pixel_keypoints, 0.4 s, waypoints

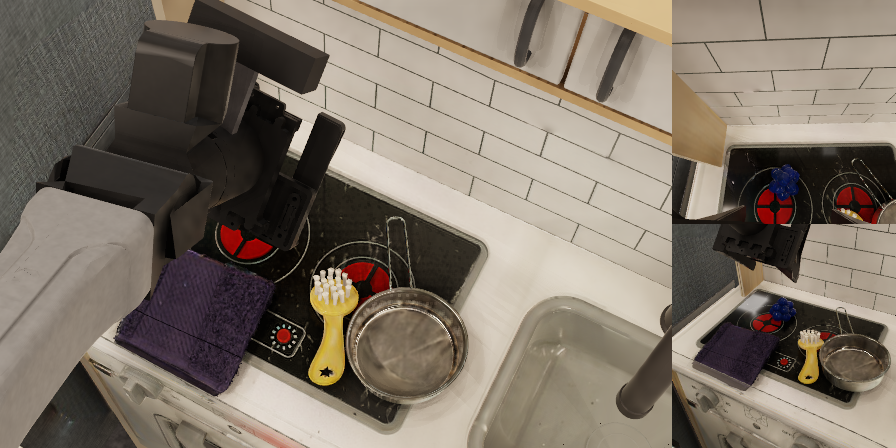R -60 -31 817, 35 -23 91, 86 46 -22, 74. Camera 828, 0 -45 -89

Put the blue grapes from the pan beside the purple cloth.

R342515492366433497466514495
